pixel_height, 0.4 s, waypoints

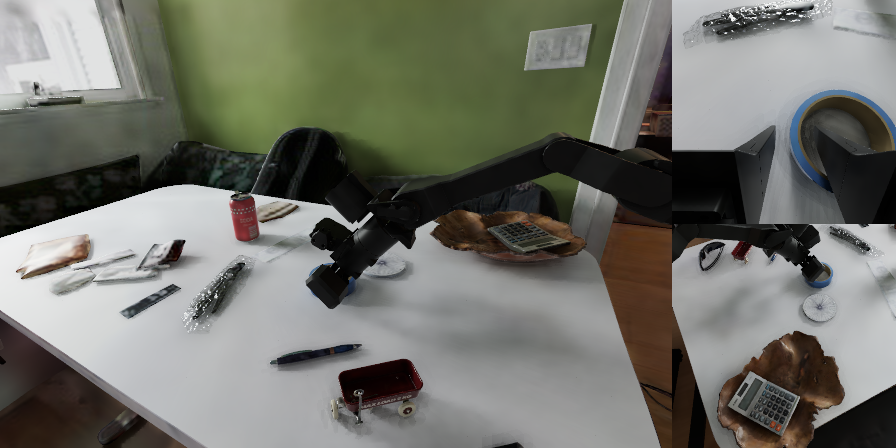R -42 348 517, -61 74 28, 42 1 91, 35. Camera 378, -2 40 92, 100 5 0

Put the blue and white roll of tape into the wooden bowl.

R323287027499500501466
